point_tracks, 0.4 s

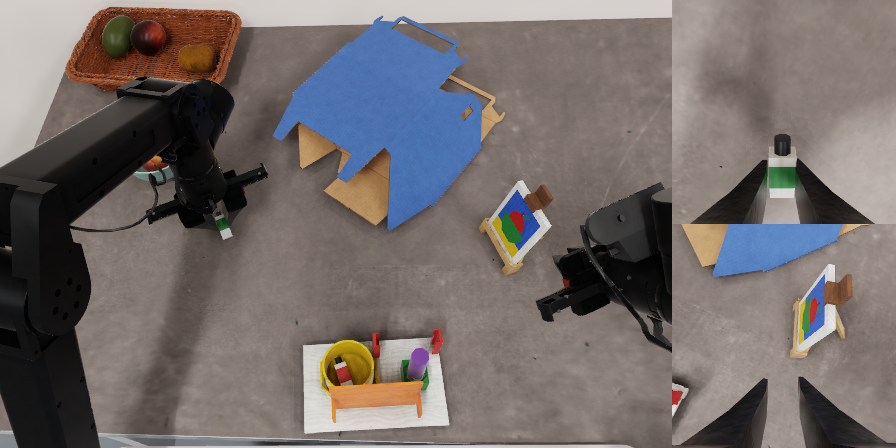R 250 38 562, -21 -12 97, 92 -36 15, 17. L -171 -2 783, 5 50 86, 91 -37 16, 14. Camera 710, -5 -50 -87
0: (659.3, 285.8, 0.446)
1: (554.2, 265.7, 0.559)
2: (583.4, 252.9, 0.565)
10: (199.5, 176.3, 0.680)
11: (232.6, 218.4, 0.786)
12: (210.8, 226.9, 0.781)

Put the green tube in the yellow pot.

0: (659.2, 286.0, 0.446)
1: (554.1, 265.9, 0.559)
2: (583.6, 253.0, 0.565)
10: (233.4, 200.9, 0.607)
11: (261.7, 248.5, 0.710)
12: (247.8, 253.8, 0.707)
